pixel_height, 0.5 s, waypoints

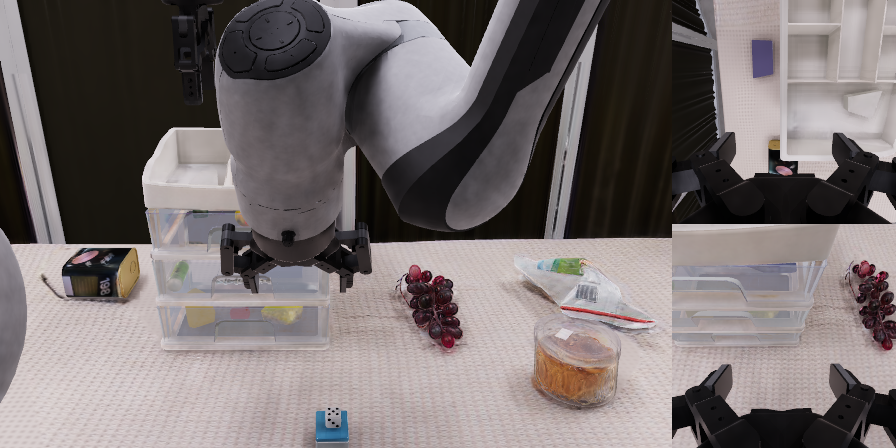R -39 315 576, -1 83 56, 100 0 1, 85. L -174 159 799, 0 100 0, 2 0 -100, 85. Camera 445, 0 40 92, 100 0 0

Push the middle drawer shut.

R300285128499500500499 L203092286500501499499
